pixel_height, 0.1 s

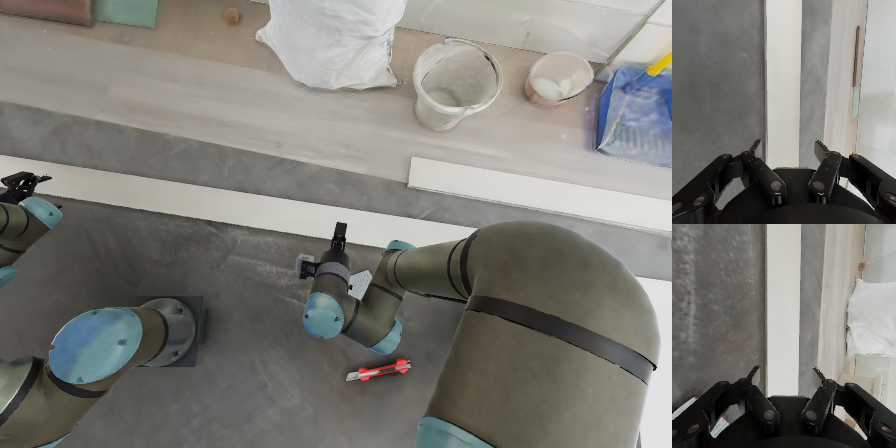R 12 808 159, 11 76 64, 13 -65 75, 83. L -806 811 296, 11 76 64, 12 -65 75, 84. Camera 884, 0 97 24, 100 0 0

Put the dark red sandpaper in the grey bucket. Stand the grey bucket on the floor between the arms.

R340237091477500504505 L049190087477500504504
